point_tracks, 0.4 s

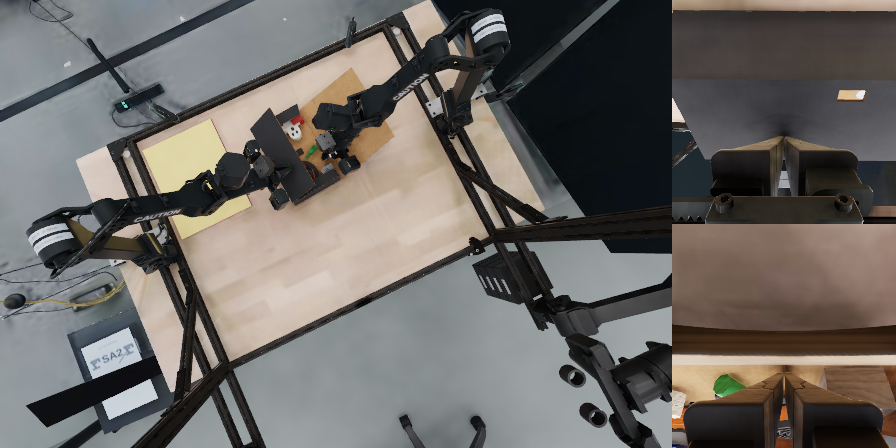R -33 -203 878, -49 36 79, 50 86 -8, 0. L -129 -152 795, 74 -38 55, -50 -86 9, 0. Camera 871, -1 -9 -100
0: (345.9, 133.0, 0.783)
1: (323.6, 154.2, 0.879)
2: (326.9, 159.8, 0.878)
10: (249.1, 181.4, 0.729)
11: (287.1, 165.2, 0.796)
12: (290.7, 171.4, 0.794)

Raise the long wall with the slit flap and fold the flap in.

0: (346.0, 133.4, 0.785)
1: (324.3, 154.5, 0.882)
2: (327.6, 160.0, 0.881)
10: (253.4, 180.8, 0.742)
11: (290.9, 164.3, 0.805)
12: (294.4, 170.4, 0.804)
